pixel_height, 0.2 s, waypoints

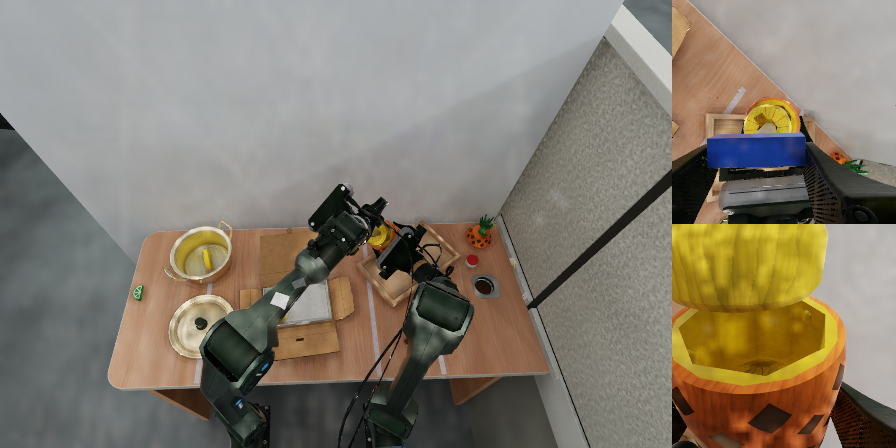R 140 897 561, -47 33 82, 60 -55 57, 82. L 61 736 486, 21 80 57, 65 -55 53, 56. Camera 1001, 0 83 56, 100 0 0

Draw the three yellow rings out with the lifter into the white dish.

R387238104500500500478 L360231262498503503484
